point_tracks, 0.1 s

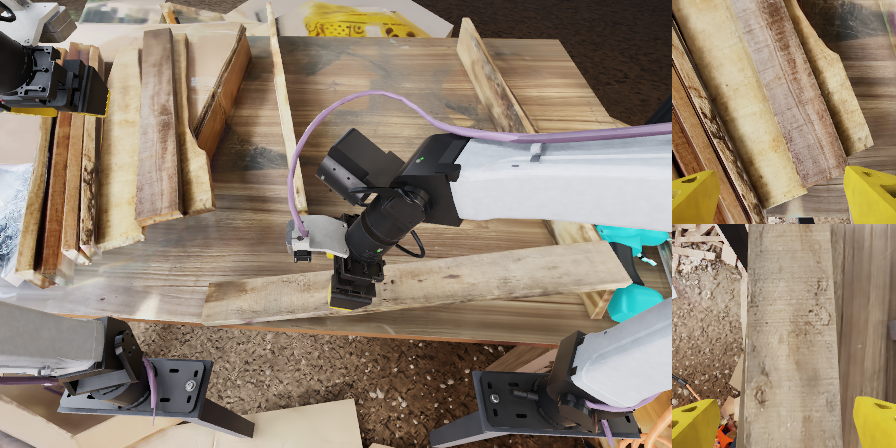R -2 76 506, -44 55 71, -4 -80 60, 69. L -352 -155 449, 4 16 99, 100 2 -4, 65. Camera 565, -2 -59 -81
0: (376.3, 231.3, 0.421)
1: (335.8, 301.7, 0.480)
2: (333.8, 249.2, 0.533)
10: (-25.7, 47.5, 0.330)
11: (103.7, 108.6, 0.447)
12: (42.4, 108.0, 0.450)

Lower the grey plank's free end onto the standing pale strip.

0: (366.4, 240.6, 0.440)
1: (328.6, 315.2, 0.491)
2: (327.1, 249.2, 0.560)
10: (-25.8, 47.5, 0.330)
11: (103.9, 108.7, 0.447)
12: (42.0, 108.1, 0.450)
